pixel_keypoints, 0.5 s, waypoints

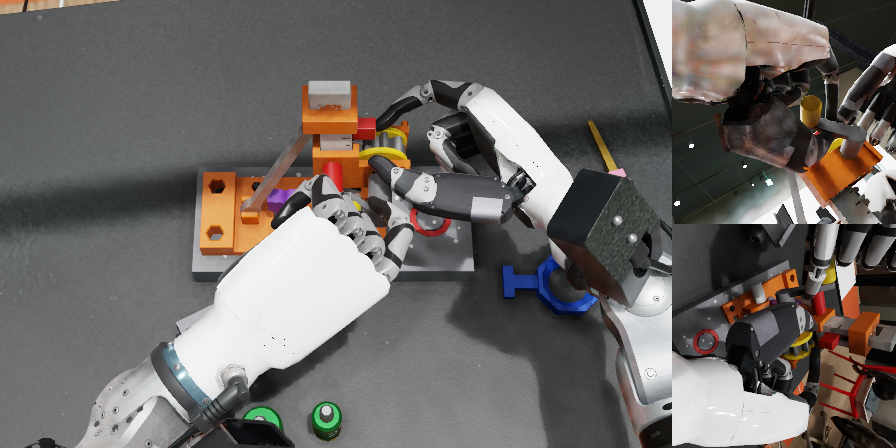R 30 -57 682, -98 -4 18, 10 -93 34, 21, tips 11 86 182, 0 122 182, -11 82 116, -28 85 117, -46 87 119. L 20 -14 671, 33 -66 67, -78 20 59, 10, tips 6 -89 181, -4 -117 177, -16 -83 118, -33 -83 117, -51 -87 118. Camera 769, 0 -39 -92

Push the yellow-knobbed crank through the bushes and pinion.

R714384500540415502544346500t500500500 L458628498507450496530439506t500501500i500501500
